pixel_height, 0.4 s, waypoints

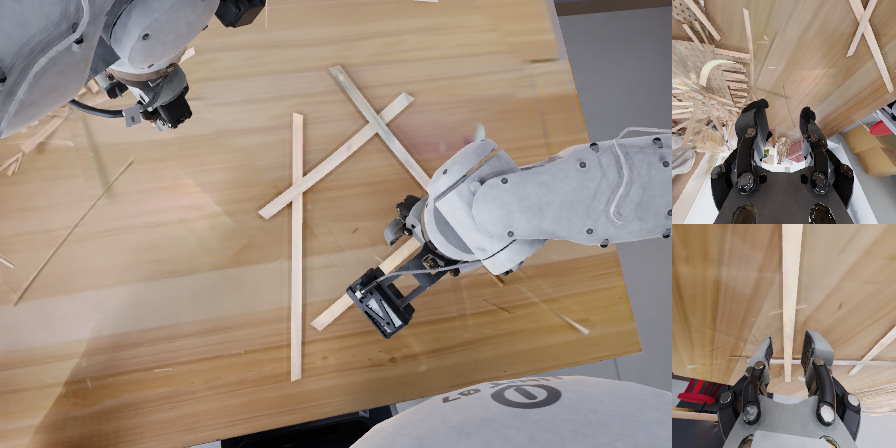R 249 836 128, 1 100 -1, -66 1 75, 40. L -55 700 239, 0 100 0, 67 0 -75, 40. Camera 857, 18 97 17, 98 -18 0

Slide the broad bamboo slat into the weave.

R383243041501470501501 L151101157500500500501
